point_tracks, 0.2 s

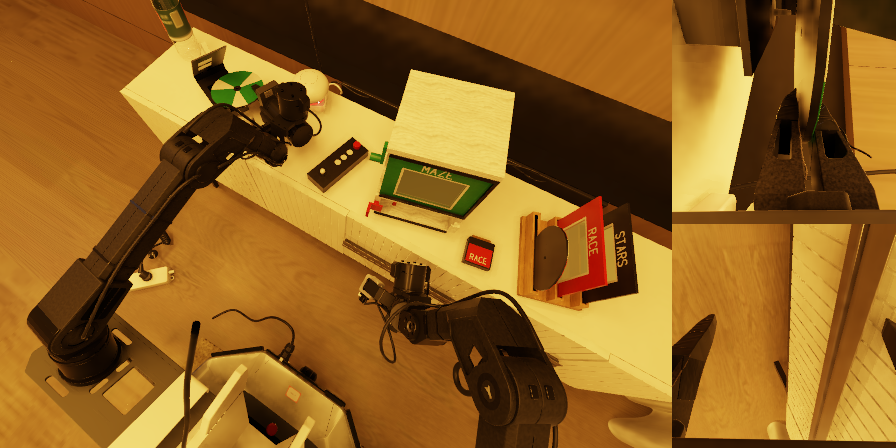R 167 181 753, 22 5 98, 48 -88 -6, 101. L -191 -322 748, -61 -69 39, -5 -46 -89, 4. Camera 919, 0 -38 -92
0: (405.3, 309.7, 0.636)
1: (393.0, 320.3, 0.757)
2: (417.6, 277.4, 0.750)
10: (283.9, 117.5, 0.701)
11: (255.1, 85.3, 0.737)
12: (257.8, 93.7, 0.758)

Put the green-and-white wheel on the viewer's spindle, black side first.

0: (405.3, 309.8, 0.636)
1: (392.9, 320.5, 0.757)
2: (417.7, 277.4, 0.749)
10: (280.1, 113.6, 0.704)
11: (251.5, 82.4, 0.741)
12: (254.0, 89.3, 0.759)
